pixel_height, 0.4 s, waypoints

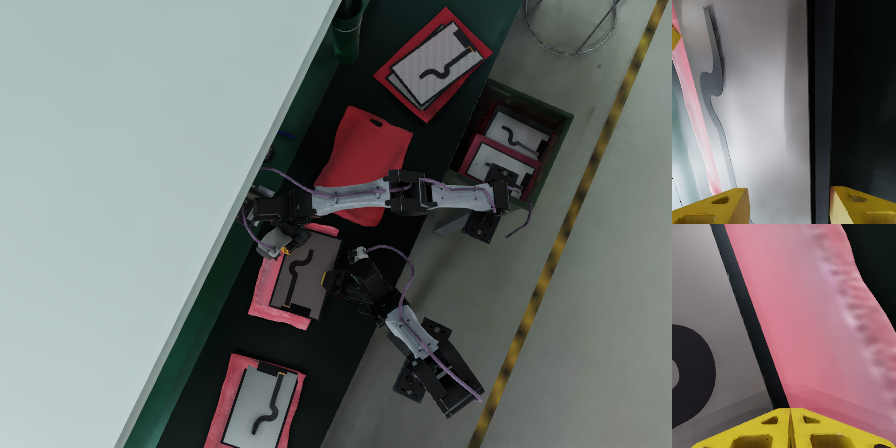R -137 1462 87, -22 81 -54, -79 18 58, 0. L -18 1448 0, -71 68 18, 64 73 -23, 32. Camera 1486, 0 99 10, 100 0 0

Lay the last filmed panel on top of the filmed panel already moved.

R287249017501500497500 L321277080511499527486
